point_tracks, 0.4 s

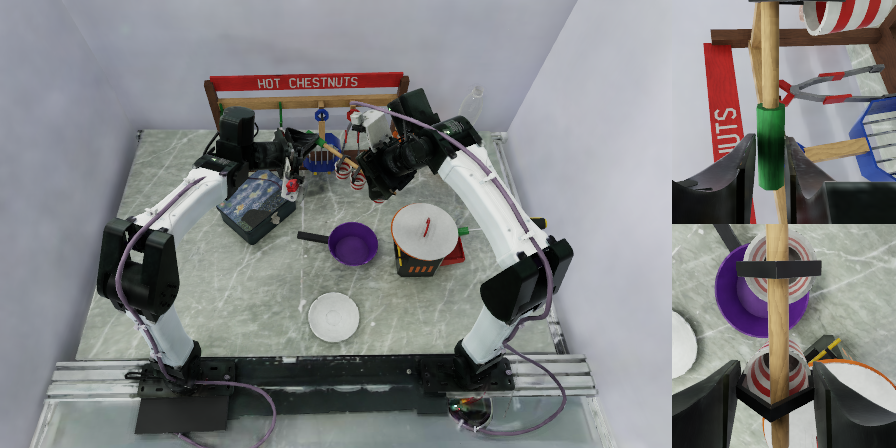R 92 -78 858, -45 13 88, 66 -62 43, 40. L -51 -180 897, 91 -12 39, -21 67 71, 15. Camera 953, 3 -52 -85
0: (415.0, 173.5, 0.752)
1: (370.7, 195.4, 0.845)
2: (388.0, 179.1, 0.870)
10: (259.4, 145.3, 0.850)
11: (311.6, 149.1, 0.909)
12: (314.4, 136.2, 0.884)

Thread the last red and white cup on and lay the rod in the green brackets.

0: (408.2, 169.9, 0.759)
1: (367.9, 189.3, 0.856)
2: (381.5, 177.0, 0.875)
10: (259.4, 145.3, 0.850)
11: (312.2, 146.4, 0.904)
12: (313.7, 139.1, 0.890)
